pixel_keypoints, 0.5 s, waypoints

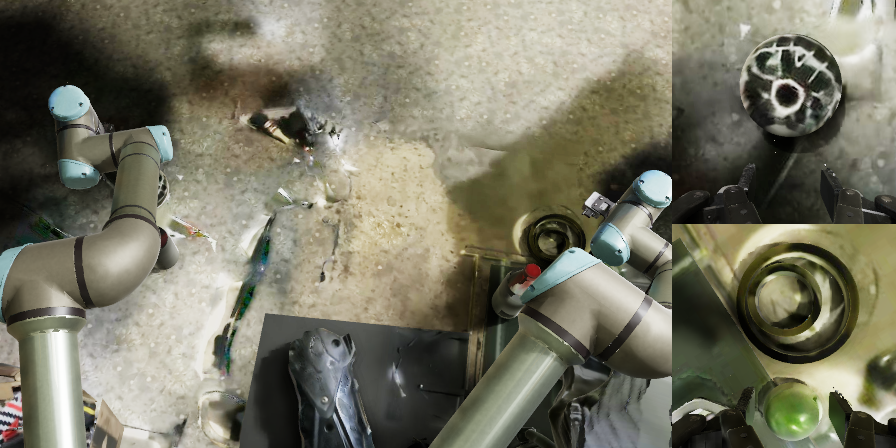R 588 65 1735, -6 42 91, 66 -66 35, 62. L -542 -137 1808, -4 33 94, -27 90 -33, 56. Camera 1724, 0 -37 -93

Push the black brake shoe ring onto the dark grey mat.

R767523536738573533759535534 L259381500265437499278391501
